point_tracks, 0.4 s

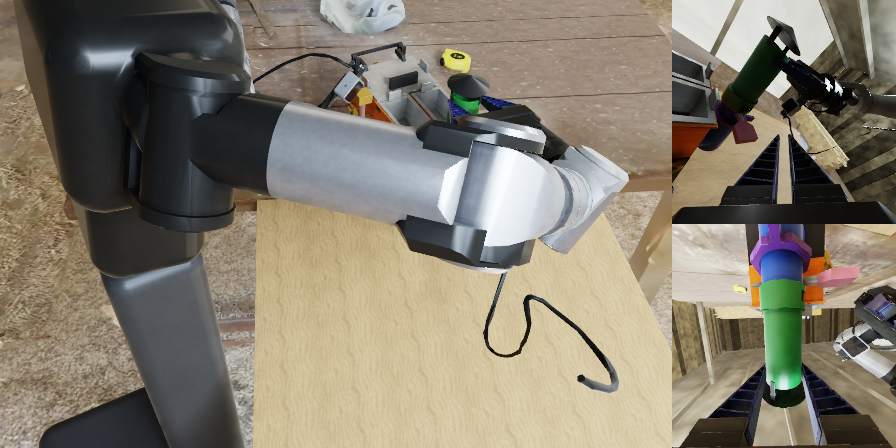R 201 -187 1018, -31 -50 81, -95 22 -23, 48. L 110 -101 1023, 96 22 -19, -20 2 -98, 15. Camera 895, 0 -69 -73
0: (506.3, 133.0, 0.921)
1: (485.7, 98.9, 1.025)
2: (446.0, 106.7, 1.010)
10: (333.0, 143.3, 1.046)
11: (405.8, 158.0, 1.006)
12: (407.8, 159.6, 1.040)

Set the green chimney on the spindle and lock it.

0: (505.8, 134.7, 0.923)
1: (472.2, 102.9, 1.022)
2: (459.0, 105.5, 1.017)
10: (332.9, 143.4, 1.046)
11: (405.7, 157.9, 1.006)
12: (407.7, 159.6, 1.040)
